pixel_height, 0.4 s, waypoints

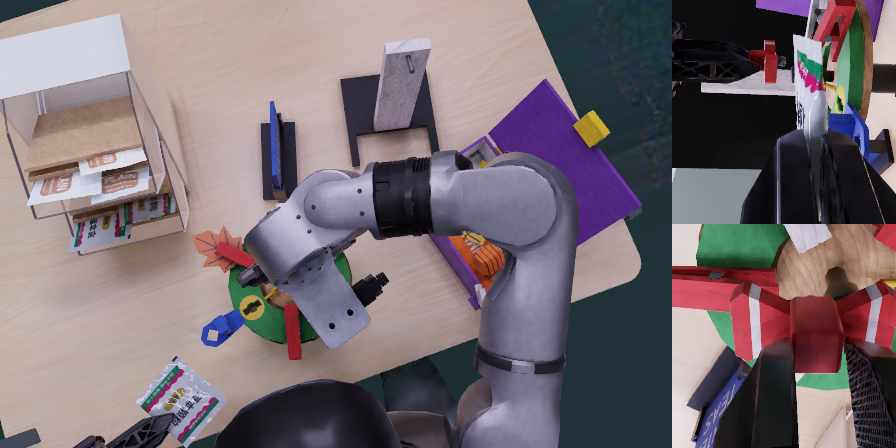R -36 794 115, 0 100 2, -80 1 -59, 14. L -170 822 -42, 81 6 59, -1 100 -8, 2. Camera 968, 0 98 20, 100 0 0

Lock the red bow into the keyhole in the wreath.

R261289178500501502486 L168425146500500500498
